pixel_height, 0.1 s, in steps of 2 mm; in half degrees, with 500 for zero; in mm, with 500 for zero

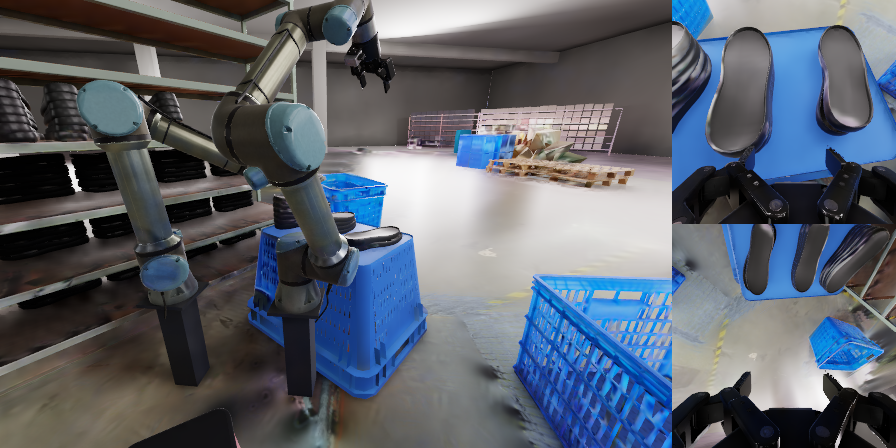R 134 -132 1028, 30 72 63, -77 -20 60, 87. L -74 334 1016, 30 91 29, 67 2 -74, 87. Camera 920, 0 32 95, 100 1 0

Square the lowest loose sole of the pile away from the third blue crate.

R376088526500500500501 L331227289495507504501
